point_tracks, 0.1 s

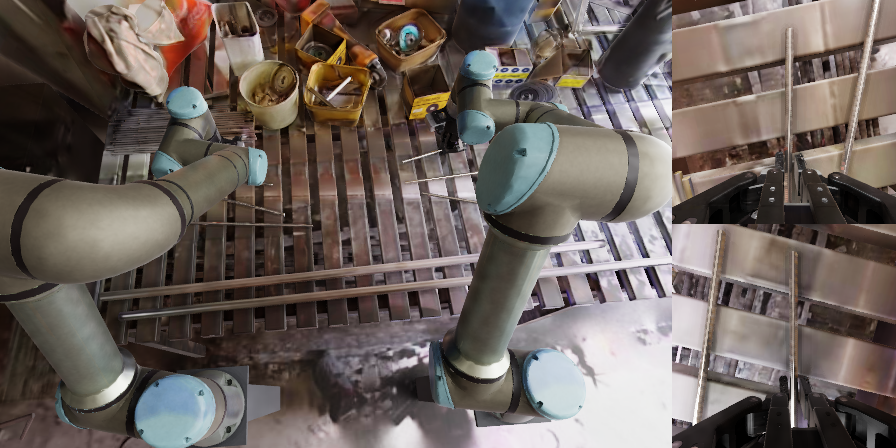R 313 -219 1140, 0 39 92, -32 -87 37, 14. L -310 -130 1096, 0 39 92, -13 91 -38, 13. Camera 976, 0 -39 -92
0: (456.0, 121.8, 1.030)
1: (447.0, 152.8, 1.134)
2: (442.0, 143.4, 1.147)
10: (211.6, 153.4, 0.986)
11: (222.6, 182.5, 1.090)
12: (225.5, 172.2, 1.103)

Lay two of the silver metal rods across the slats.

0: (455.9, 121.8, 1.030)
1: (446.0, 150.9, 1.137)
2: (443.0, 145.2, 1.144)
10: (211.8, 153.4, 0.986)
11: (223.4, 180.5, 1.093)
12: (225.2, 174.1, 1.100)
